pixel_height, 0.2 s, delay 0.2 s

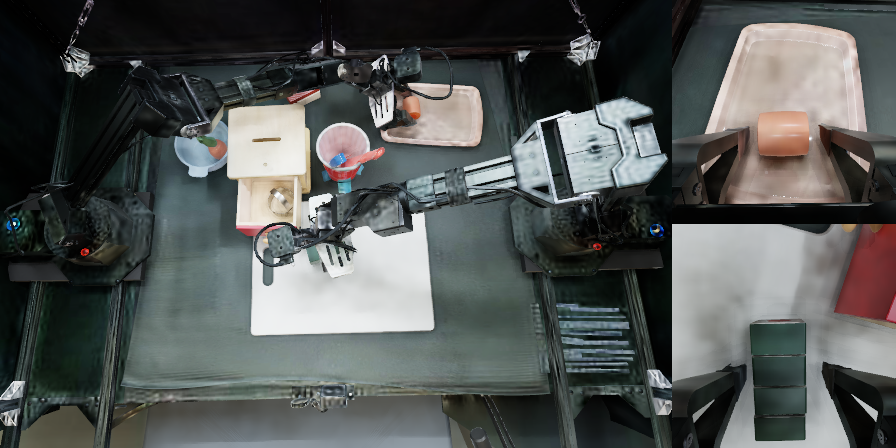R -27 765 149, -17 98 -5, -26 1 97, 59. L 158 767 464, 77 64 3, 4 -1 -100, 62. Camera 793, -1 97 25, 100 1 0

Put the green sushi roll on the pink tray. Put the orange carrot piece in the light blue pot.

R327248026500500500476 L411108026500500500476
